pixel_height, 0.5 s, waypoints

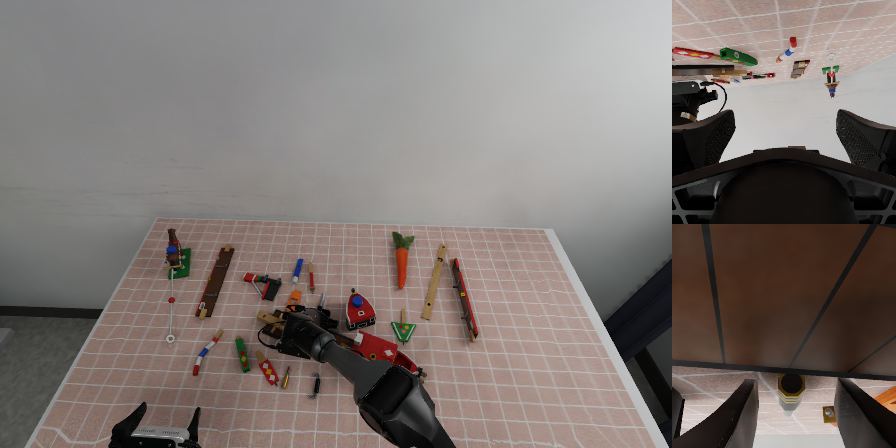R -59 873 511, 14 77 63, -98 2 20, 41. L -330 759 230, 2 36 93, -99 -11 7, 100. Camera 890, 0 71 70, 100 0 0

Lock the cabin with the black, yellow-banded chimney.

R318314011500502501499 L170413130
